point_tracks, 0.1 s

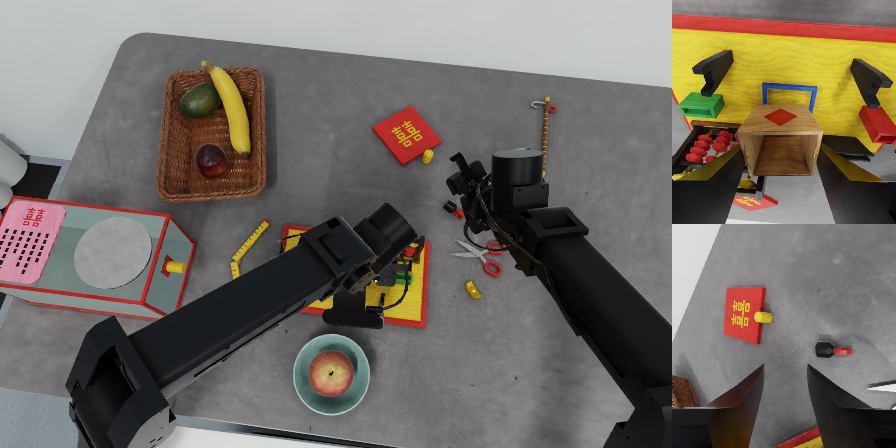R 213 -58 742, -14 -30 94, 53 79 33, 35. L 32 64 717, 9 7 99, -99 -6 9, 55. Camera 765, 0 -38 -92
0: (493.6, 208.9, 0.629)
1: (452.7, 177.5, 0.733)
2: (466.5, 203.3, 0.751)
10: (351.7, 263.5, 0.598)
11: (332.9, 260.7, 0.721)
12: (377.8, 263.7, 0.714)

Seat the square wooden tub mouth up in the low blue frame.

0: (508.2, 201.6, 0.640)
1: (469.1, 182.0, 0.754)
2: (487.3, 205.0, 0.762)
10: (354.4, 266.3, 0.605)
11: (334.5, 260.7, 0.726)
12: (372.5, 265.2, 0.724)
